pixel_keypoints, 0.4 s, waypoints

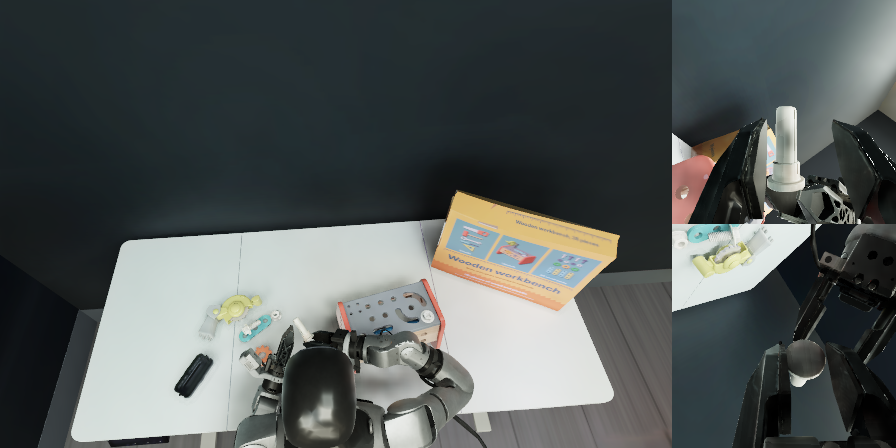R -58 267 927, -91 -2 41, -39 33 -86, 26. L -103 246 915, 31 -95 4, 10 -1 -99, 41. Camera 1140, -2 -56 -83

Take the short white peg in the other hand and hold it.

R524685500477670488473677512 L435740497452670492452658500
